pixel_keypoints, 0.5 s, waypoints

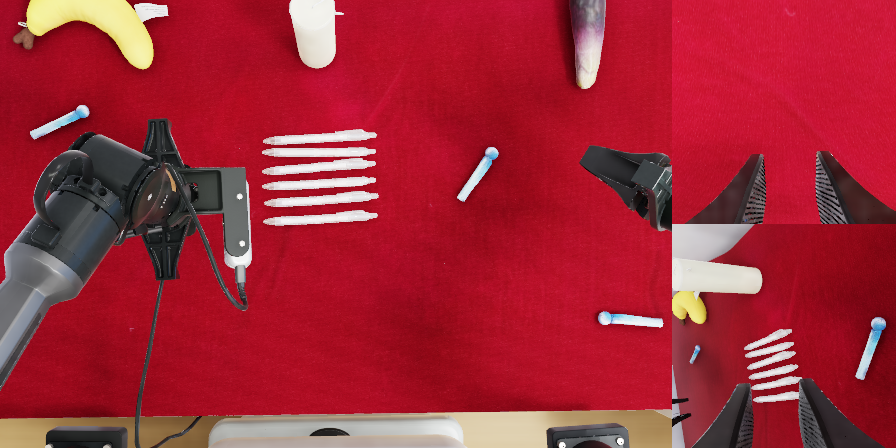R 260 -61 633, -64 -47 61, 61 17 78, 21. L -175 -20 731, 0 6 100, 6 100 -6, 23. Camera 853, -1 -5 -100

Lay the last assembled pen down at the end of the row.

R873493500756399497770417503 L290462471326511475324447476
